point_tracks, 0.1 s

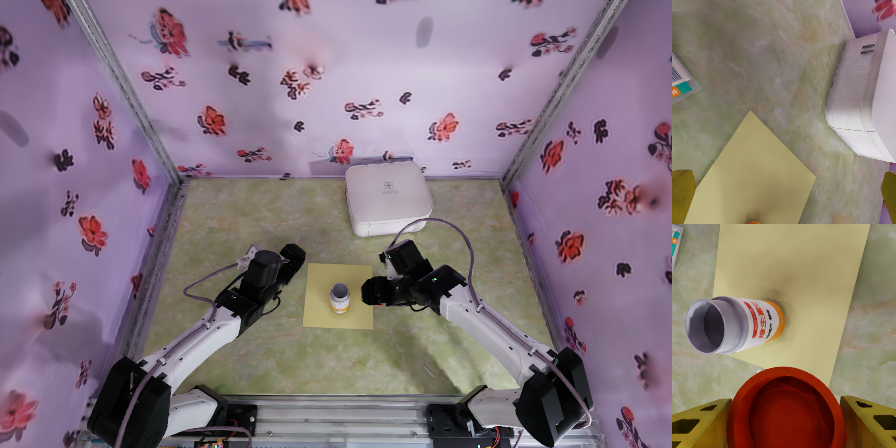R 103 177 895, -43 27 86, 90 8 43, 53. L -124 109 944, 28 -28 92, 54 -75 -39, 92. Camera 985, 0 -55 -83
0: (405.8, 289.4, 0.792)
1: (364.4, 294.9, 0.879)
2: (389.4, 294.7, 0.911)
10: (268.5, 285.3, 0.834)
11: (299.7, 250.2, 0.922)
12: (278.9, 280.1, 0.966)

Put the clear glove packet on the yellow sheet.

0: (402.7, 297.4, 0.803)
1: (369.0, 296.0, 0.906)
2: (388.9, 290.9, 0.926)
10: (261.0, 282.5, 0.853)
11: (285.0, 254.4, 0.965)
12: (265.6, 289.5, 0.979)
